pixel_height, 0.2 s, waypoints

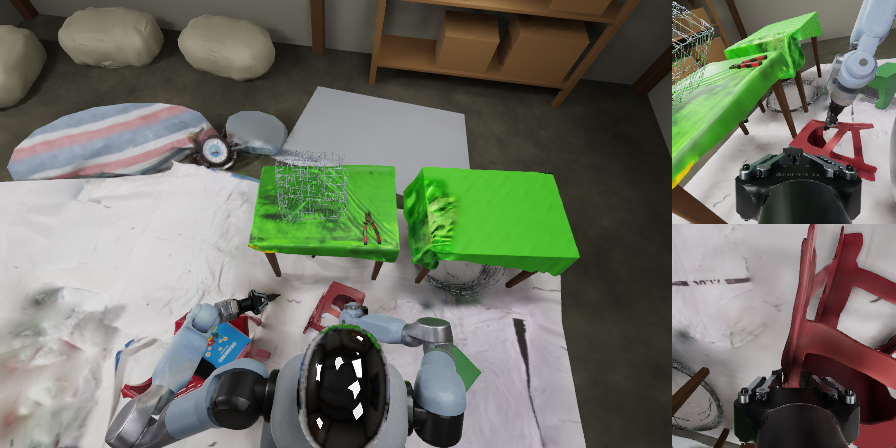R 137 1588 394, 19 90 39, -98 18 5, 24. L -203 1297 369, 75 52 41, 30 28 -91, 0. Camera 1773, 1 88 47, 100 -1 0

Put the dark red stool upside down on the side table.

R361307199500500500476 L279295475500500500500
